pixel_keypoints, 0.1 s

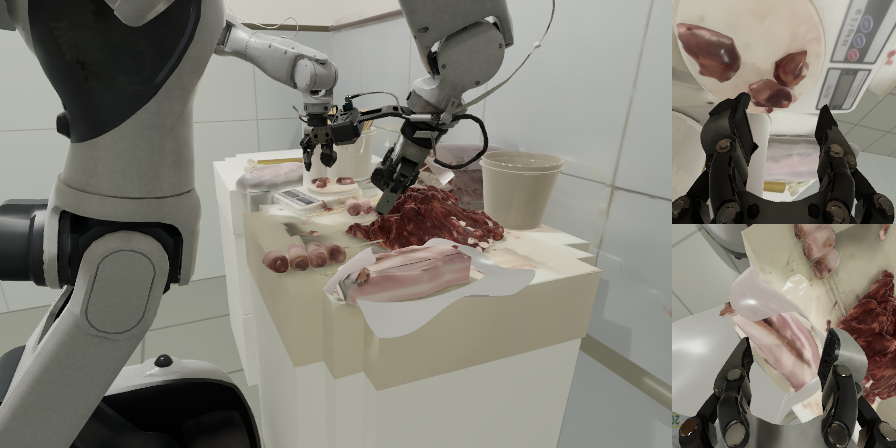R 74 -41 670, -39 74 55, 14 -54 83, 67. L -52 -166 1207, 0 94 35, -77 22 -60, 57. Camera 355, 0 -94 -34

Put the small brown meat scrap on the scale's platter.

R584365500545485497548442503 L480350471472419472491413471
